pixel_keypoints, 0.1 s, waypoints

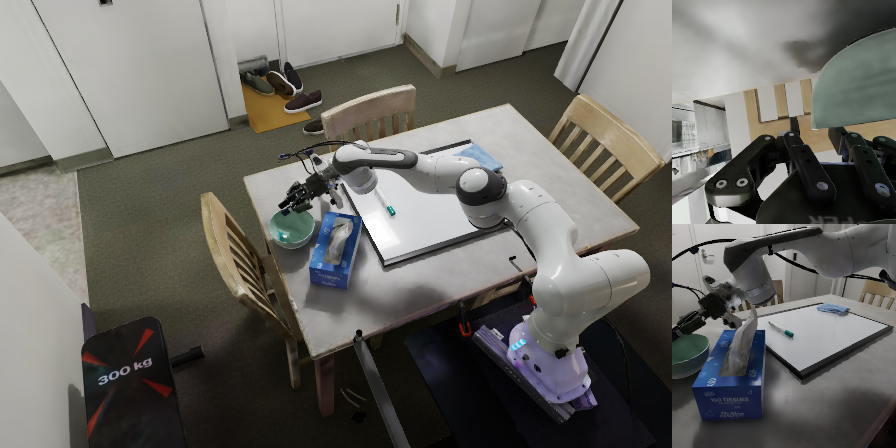R -174 -50 1486, -81 58 11, 33 61 -72, 37. Camera 1210, 0 -62 -78

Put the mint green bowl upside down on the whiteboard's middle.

R477445500446468502450486498
